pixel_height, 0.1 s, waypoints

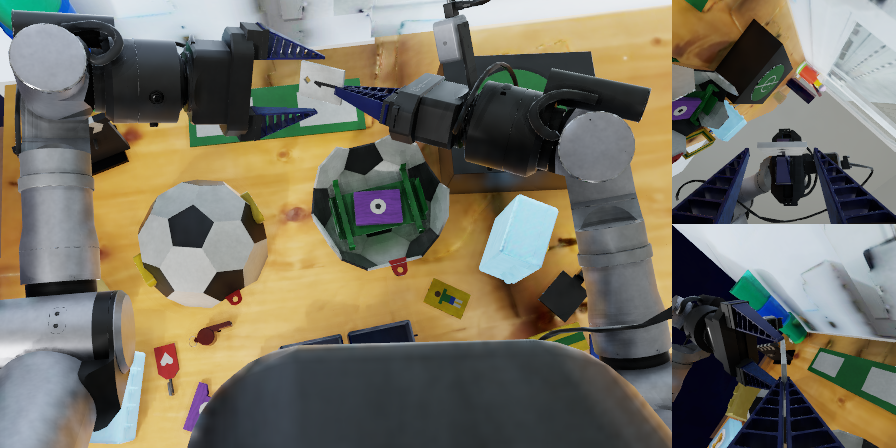R 9 642 335, -89 20 41, 43 66 61, 5. L -28 646 344, 91 37 20, 14 -73 67, 66. Camera 888, 0 97 26, 100 0 0

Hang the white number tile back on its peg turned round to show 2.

R344090245471506513495 L312084243500500500501
